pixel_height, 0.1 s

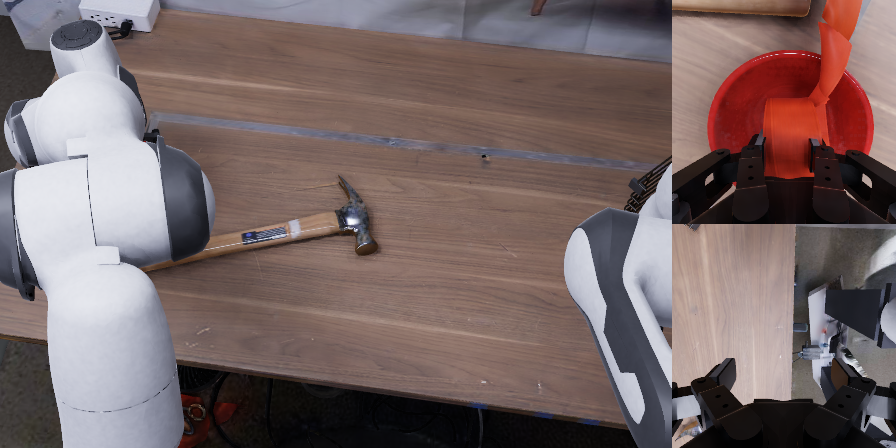R 345 926 424, -3 100 -1, -14 -1 -99, 85. L -346 1162 788, 0 100 0, -97 0 -25, 31. Camera 1241, 0 86 51, 100 0 0

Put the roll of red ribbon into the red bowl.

L129171080500500500540
